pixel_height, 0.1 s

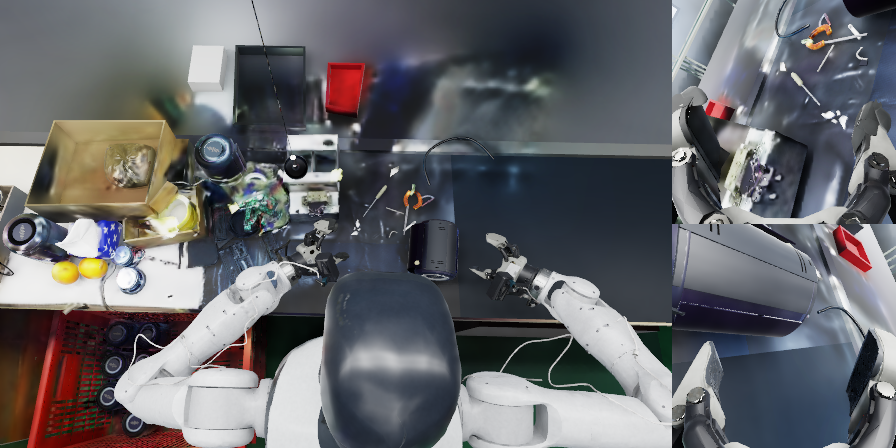R 367 1100 274, -79 26 56, 27 -66 70, 94. L 4 1070 302, 81 14 57, 32 70 -63, 94. Camera 1219, 0 95 30, 100 1 0

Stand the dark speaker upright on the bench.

R477253115512499490499 L350240141512510511499
